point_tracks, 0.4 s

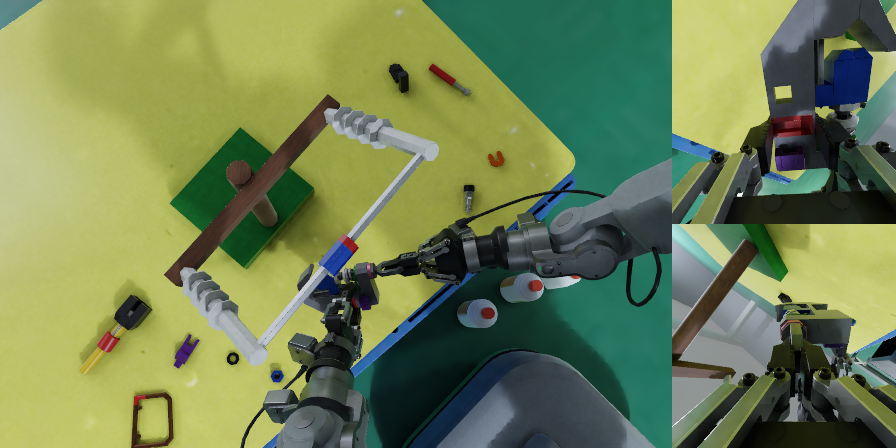R 85 72 817, -94 19 29, 31 85 43, 8. L 30 122 856, 21 -52 82, -29 -84 -46, 34. Camera 957, 0 -19 -98
0: (462.4, 255.1, 0.782)
1: (385.8, 260.8, 0.811)
2: (390.3, 274.7, 0.823)
10: (339.1, 346.4, 0.757)
11: (349.2, 283.1, 0.843)
12: (357.9, 307.5, 0.868)

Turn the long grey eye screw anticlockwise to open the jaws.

0: (462.4, 254.7, 0.782)
1: (382.7, 250.5, 0.801)
2: (393.1, 283.3, 0.831)
10: (340.6, 346.3, 0.757)
11: (353.7, 290.7, 0.851)
12: (356.9, 299.9, 0.860)
